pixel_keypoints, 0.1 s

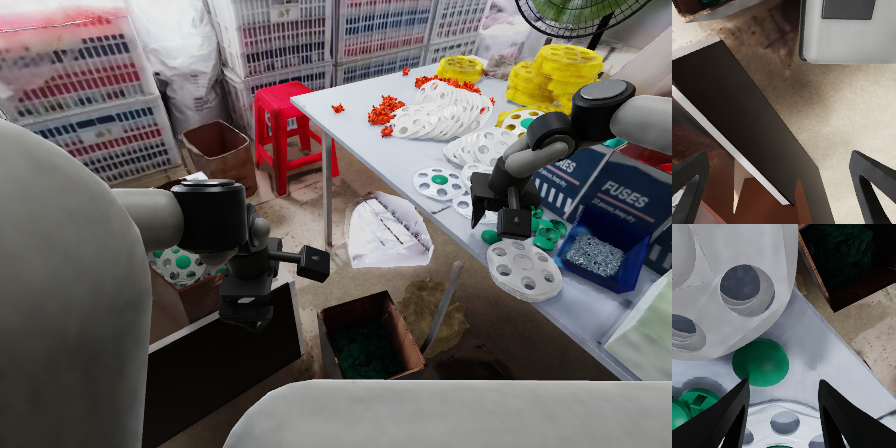R 280 0 616, -1 69 73, -98 -15 13, 43. L -118 120 520, 0 72 69, 1 69 -72, 89. Base. Camera 468, 0 -70 -72

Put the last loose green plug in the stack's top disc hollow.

R675423500669505499631497500 L411538500 B500500500
